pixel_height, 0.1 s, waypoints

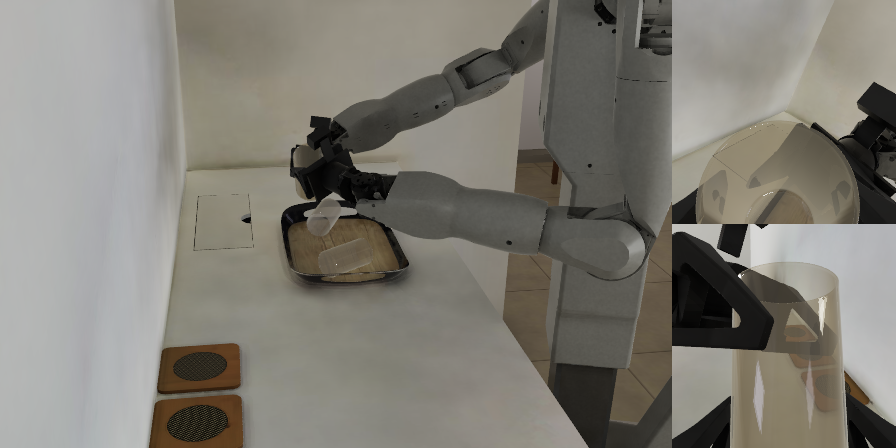R -53 532 1571, -15 5 -99, -99 -8 14, 65. L -58 495 1543, -58 -3 81, 76 -37 53, 64. Base. Camera 813, 0 38 93, 100 0 0

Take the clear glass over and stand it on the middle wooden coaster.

R311176281500501500488 L308163318500502500486 B500500500
